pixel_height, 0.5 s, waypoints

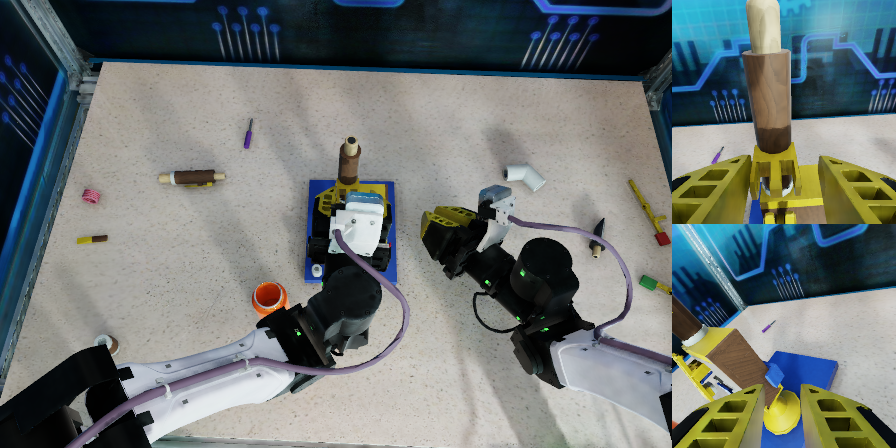R 147 676 330, -60 17 78, 76 41 50, 22. L 25 599 320, 7 5 100, 100 5 -7, 42. Camera 826, 1 90 43, 100 -1 0

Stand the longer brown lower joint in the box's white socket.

R435217149500500500499 L348200251505497494501
